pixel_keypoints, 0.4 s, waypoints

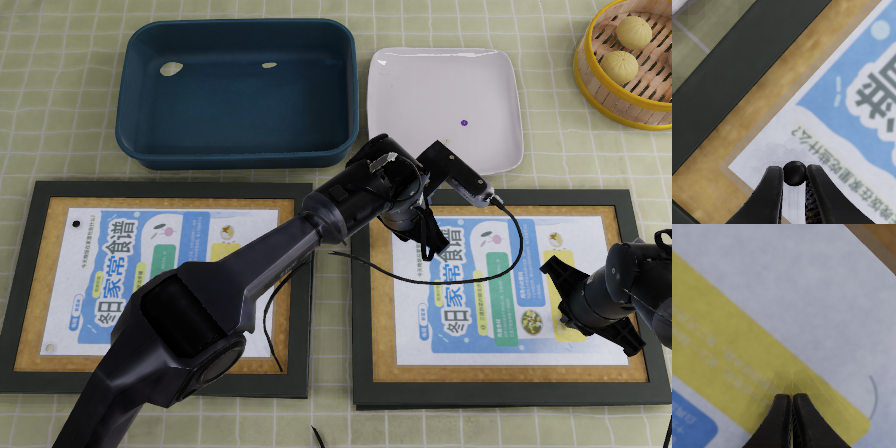R 307 120 851, 0 33 94, 66 71 -25, 0. L 97 -1 883, 19 24 95, 67 68 -31, 9. Camera 866, 0 -41 -91

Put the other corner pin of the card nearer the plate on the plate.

R768608507727632506739649506 L574427519601448516591434512
